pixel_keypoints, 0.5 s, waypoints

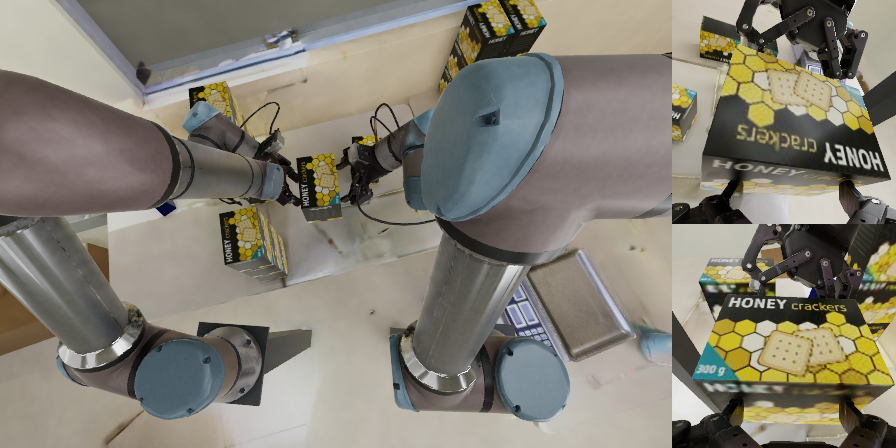R 8 -106 865, -61 28 74, -13 -96 26, 88. L -96 -85 867, 63 46 62, 9 75 -65, 88. Camera 1175, -4 -29 -96

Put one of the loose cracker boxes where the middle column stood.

R519409470492465472487409473 L417410468454470469453428471
